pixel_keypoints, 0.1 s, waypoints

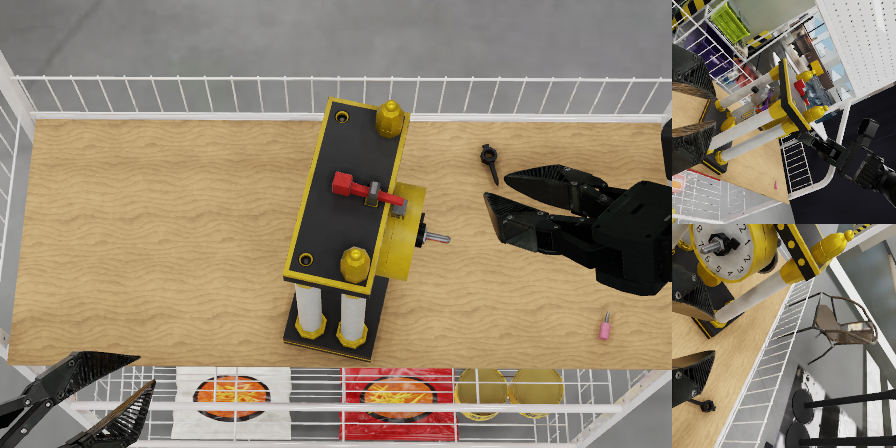R 152 -28 955, -70 -27 66, 68 -52 52, 28. L -162 122 850, 76 -51 40, 50 86 14, 21. Camera 1025, 0 -35 -94

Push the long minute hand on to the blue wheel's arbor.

R762531523647473535690439530 L165856501313762501283692500
